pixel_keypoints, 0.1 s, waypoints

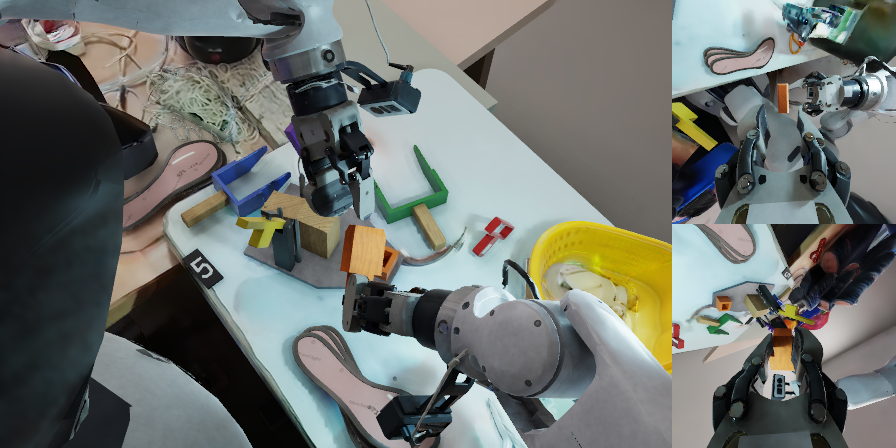R 26 82 786, -59 -6 80, -79 -12 -60, 24. L 18 -15 780, 29 92 28, 59 6 -80, 38. Camera 986, 0 -54 -84

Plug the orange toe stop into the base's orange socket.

R604643499531616490517615509 L489344508541507505504502509
